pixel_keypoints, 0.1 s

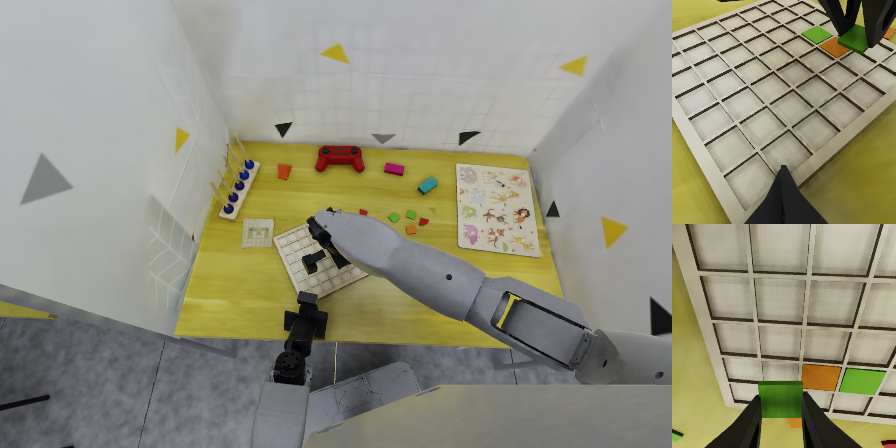R 33 90 890, 25 42 87, -44 -75 49, 24. L -58 195 865, 18 -53 83, 98 19 -9, 0. Base. Head -17 64. Camera 886, -1 -44 -90

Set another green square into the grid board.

R494514500510548503503531498 L466668499482615501474612501 B500500500
